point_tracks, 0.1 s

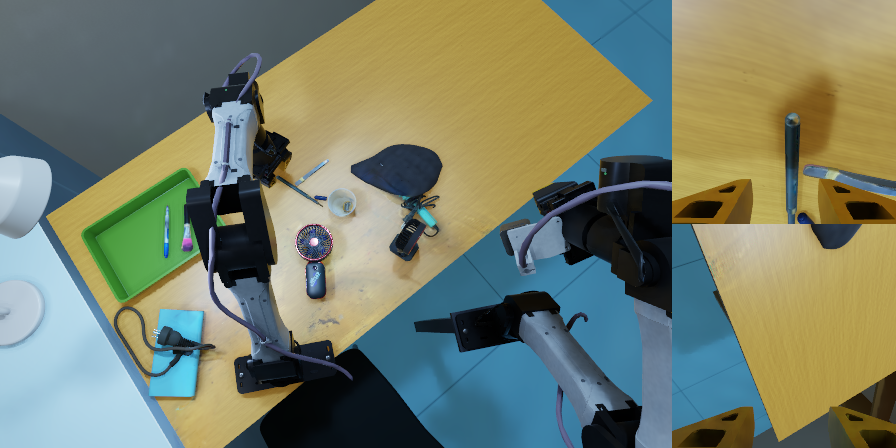R 329 -21 629, -5 -25 97, -43 -87 -25, 32. L -131 -112 877, 18 34 92, 56 -81 19, 27. Camera 868, -1 -26 -97
0: (597.7, 231.4, 0.513)
1: (550.9, 225.0, 0.636)
2: (541.0, 196.2, 0.623)
10: (256.2, 143.9, 0.767)
11: (282.4, 164.4, 0.882)
12: (269.7, 181.5, 0.873)

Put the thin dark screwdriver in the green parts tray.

0: (597.7, 231.5, 0.513)
1: (550.9, 225.1, 0.636)
2: (541.0, 196.2, 0.623)
10: (259.2, 148.2, 0.782)
11: (284.7, 167.9, 0.897)
12: (271.8, 185.0, 0.887)
